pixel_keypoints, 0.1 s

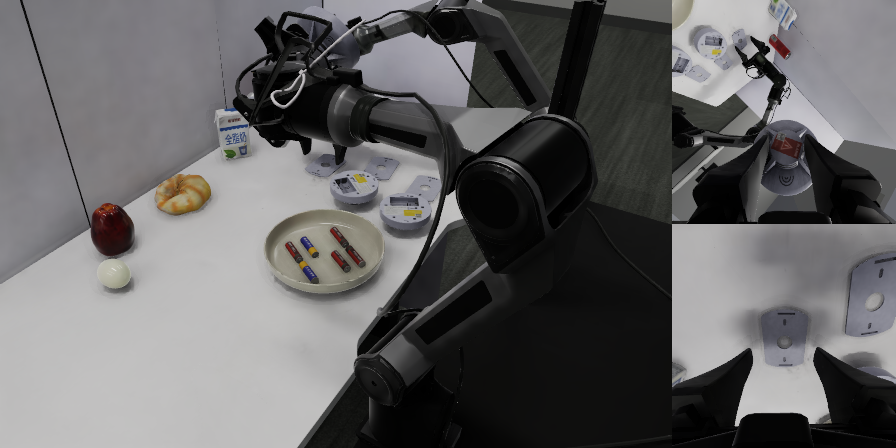R -27 -153 1220, -1 80 60, 84 33 -43, 75. L -31 -219 742, 9 -46 89, -70 -67 -27, 43. Camera 651, -1 -80 -60

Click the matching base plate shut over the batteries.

R487318500469385502507405499 L463283500465236504487270496
